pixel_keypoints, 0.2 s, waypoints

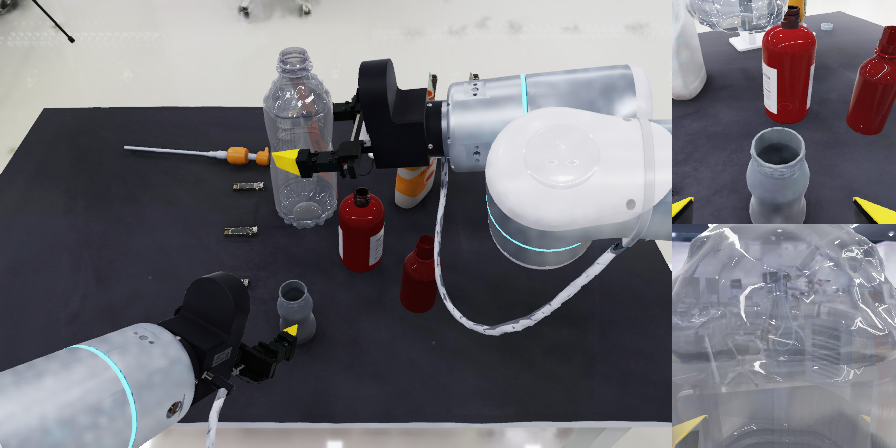R -52 -102 637, -96 2 29, 18 -73 65, 73. L -92 124 661, 41 -11 91, 86 36 -35, 77. Camera 689, -2 -67 -75

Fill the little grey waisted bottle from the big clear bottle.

R554362498452393519462354478 L367691501461670499396619502
